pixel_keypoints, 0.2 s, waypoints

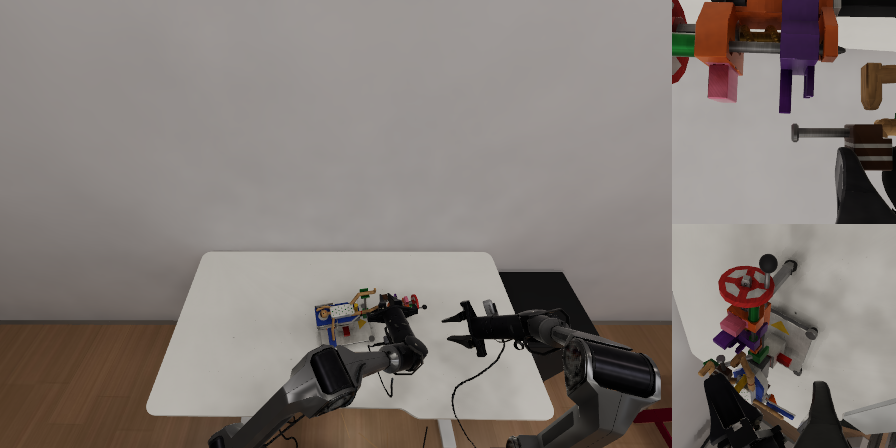R 323 299 856, -64 29 71, 25 95 -16, 42. L 150 228 918, -13 -37 92, -99 13 -9, 18. Camera 1019, -2 -67 -75

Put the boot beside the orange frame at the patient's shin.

R655653500609638501616675499 L561652498546613499552611497
